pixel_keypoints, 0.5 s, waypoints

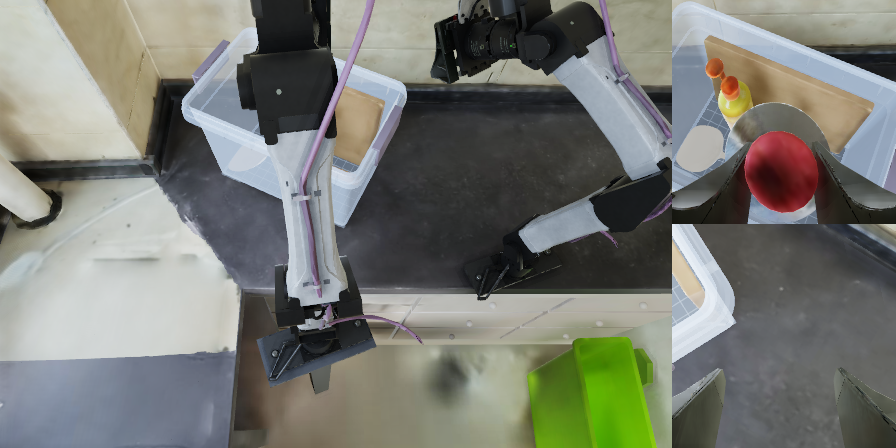R 205 -295 794, -43 -30 85, 84 -47 26, 56. L -45 -262 585, 3 -68 73, 100 2 -2, 29. Camera 895, 2 -44 -90

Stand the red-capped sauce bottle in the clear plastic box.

R680253471611263472646239474 L478278653502253648491251649
